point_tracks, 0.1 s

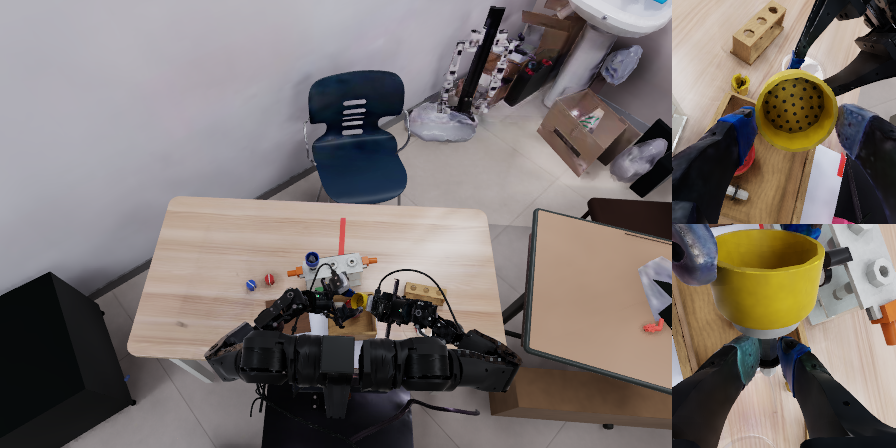R 102 236 1202, -62 3 78, 21 -96 20, 12. L 59 221 1170, 86 8 51, 33 67 -67, 50. Camera 1324, 1 -50 -86
0: (401.6, 310.5, 1.108)
1: (369.9, 310.5, 1.199)
2: (372.0, 299.6, 1.205)
10: (319.8, 302.6, 1.109)
11: (361.6, 311.9, 1.147)
12: (352.6, 292.4, 1.193)

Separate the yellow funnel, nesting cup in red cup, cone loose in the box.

0: (402.0, 310.6, 1.109)
1: (370.7, 308.5, 1.201)
2: (372.1, 301.7, 1.205)
10: (319.7, 302.6, 1.109)
11: (360.6, 310.0, 1.151)
12: (353.3, 294.1, 1.189)
